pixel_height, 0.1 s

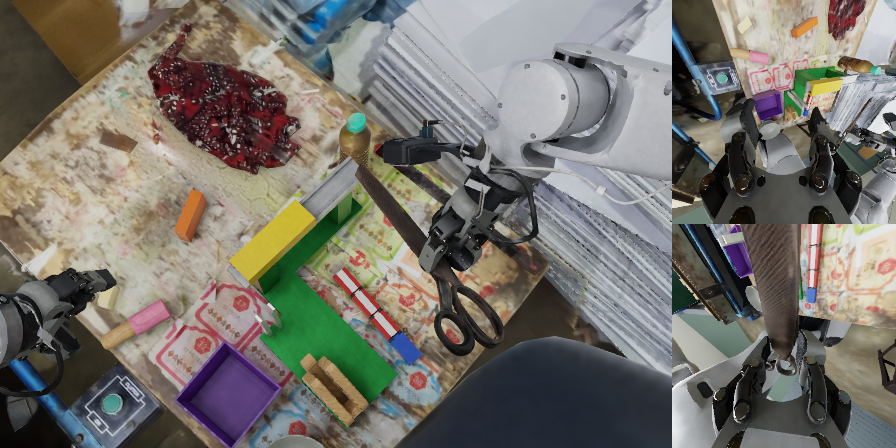R 122 769 217, -40 80 -44, 70 58 41, 36. L -278 723 154, 20 92 34, 63 -39 67, 67. Camera 998, 0 95 32, 100 0 0

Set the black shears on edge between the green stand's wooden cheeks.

R416268238497494511464 L100295280497500492493
